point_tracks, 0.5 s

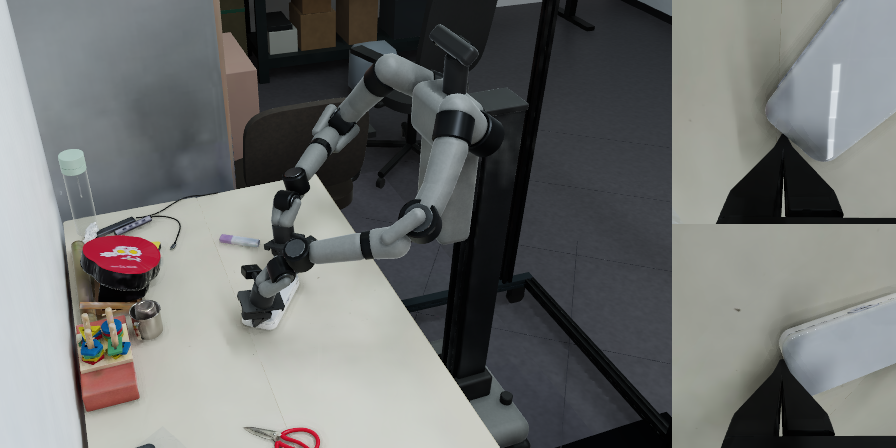R -128 125 1993, 9 93 36, -56 34 -75, 0. L -199 241 1821, -25 70 67, 91 -7 42, 0. Camera 1254, 0 -83 -56
0: (283.2, 229.3, 1.950)
1: (290.5, 269.3, 2.001)
2: (286.0, 272.2, 1.986)
10: (263.8, 291.2, 1.741)
11: (258.4, 322.1, 1.825)
12: (250.6, 323.1, 1.817)

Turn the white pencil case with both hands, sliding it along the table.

0: (318.1, 234.7, 1.931)
1: (325.6, 275.1, 1.981)
2: (320.1, 277.8, 1.968)
10: (272.1, 284.5, 1.765)
11: (271.6, 313.8, 1.854)
12: (263.7, 314.9, 1.848)
